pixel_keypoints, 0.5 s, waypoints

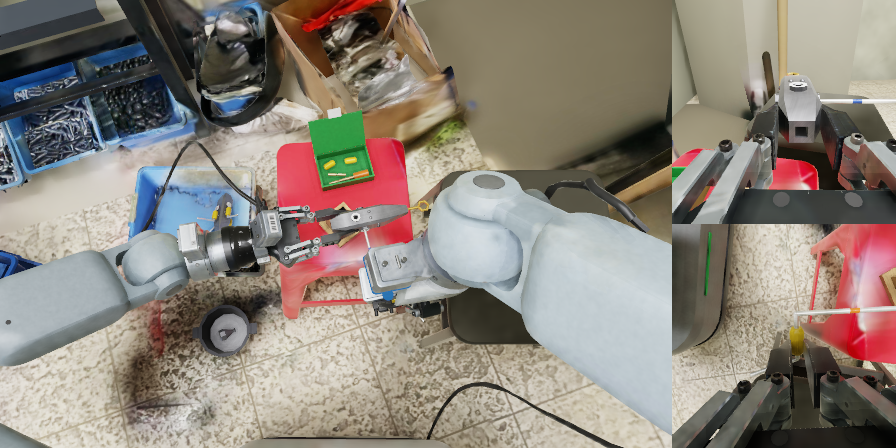R 93 106 719, -12 34 93, -22 -93 31, 10. L 20 -2 758, 97 -22 6, 23 92 -31, 29. Camera 1285, -1 -31 -95

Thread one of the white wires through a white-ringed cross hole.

R577529521557575520554556516 L436523500515507506511489494
